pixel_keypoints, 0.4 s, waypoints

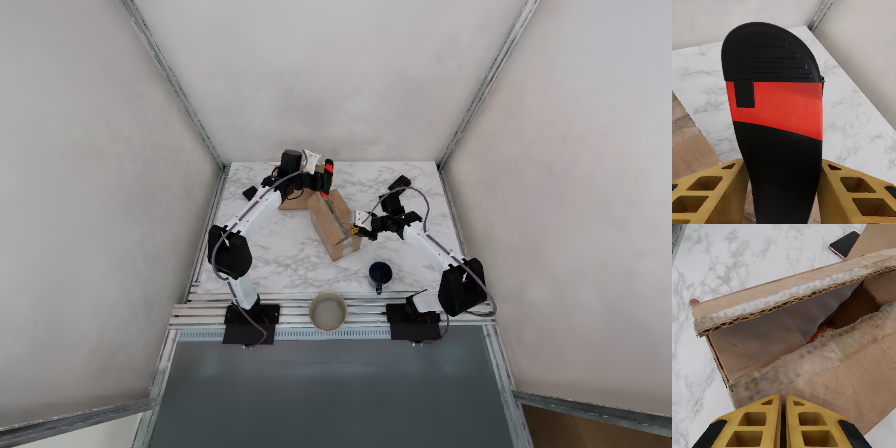R 66 21 917, -78 17 61, 5 -94 33, 1. L -35 -173 925, 71 -18 68, 70 32 -64, 37. Camera 984, 1 -49 -87

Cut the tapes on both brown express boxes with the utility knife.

R545503509518515513518511509 L454423462483422471480420447
